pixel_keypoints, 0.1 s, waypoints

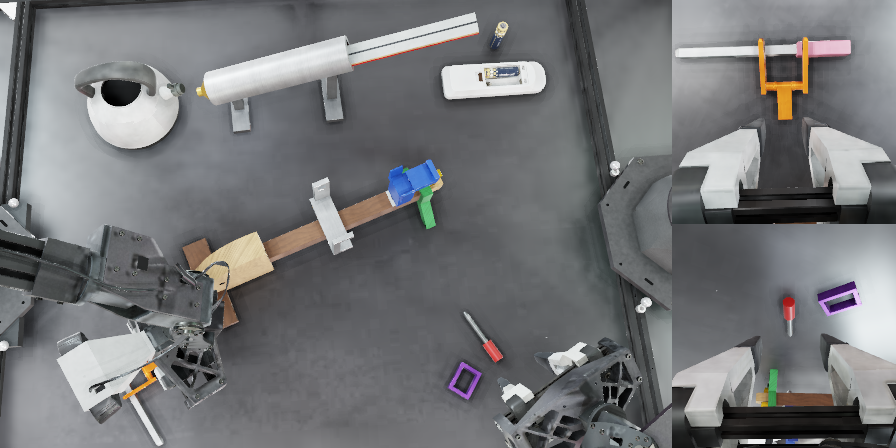R 218 173 689, -25 -11 96, -84 52 -15, 46. L -211 161 730, -35 41 84, -55 -82 17, 28. Camera 782, 0 -26 -97

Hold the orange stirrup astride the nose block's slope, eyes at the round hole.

R755789500708701499666745501 L339666527316678521334722524
